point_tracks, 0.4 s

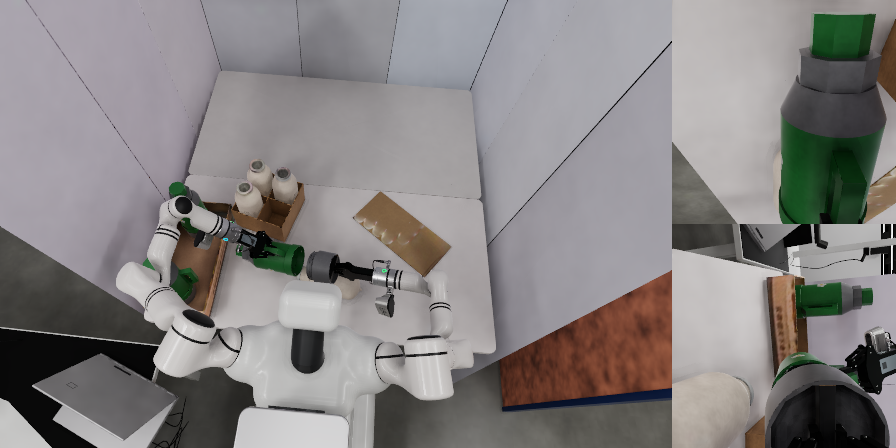R -10 142 1249, -93 -12 36, -24 -54 -81, 13. L -203 85 1249, 67 39 64, 24 -92 31, 16. Camera 1354, 2 -46 -89
0: (369.2, 274.9, 1.206)
1: (334.2, 271.1, 1.262)
2: (331.6, 266.5, 1.235)
10: (241.0, 237.0, 1.173)
11: (273.6, 245.7, 1.255)
12: (270.3, 256.3, 1.244)

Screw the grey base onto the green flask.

0: (390.8, 278.0, 1.186)
1: (354.9, 274.2, 1.245)
2: (353.1, 271.3, 1.229)
10: (238.9, 239.3, 1.189)
11: (268.4, 250.2, 1.276)
12: (266.5, 256.0, 1.270)
